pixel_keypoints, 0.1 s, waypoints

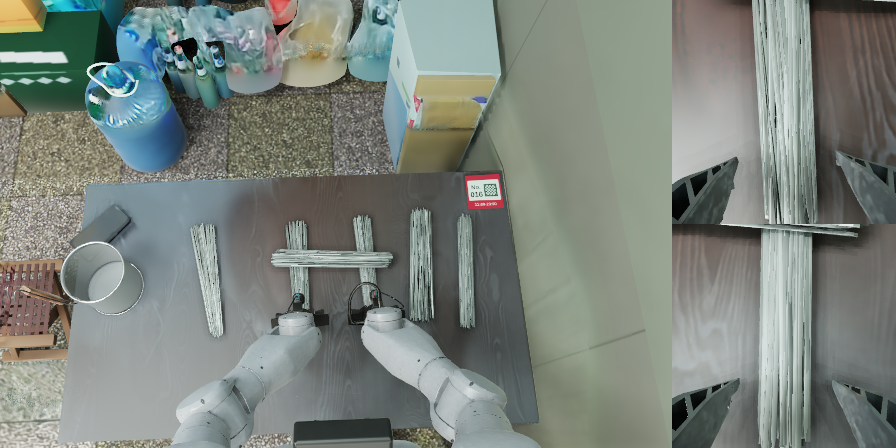R 96 228 1559, -4 -3 100, 100 -8 3, 64. L -90 243 1553, -4 -3 100, 100 -8 4, 68. Camera 1571, 0 -34 -94

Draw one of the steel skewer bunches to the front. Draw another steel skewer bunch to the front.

R541643503522632503550629503 L465652503482636503451641503
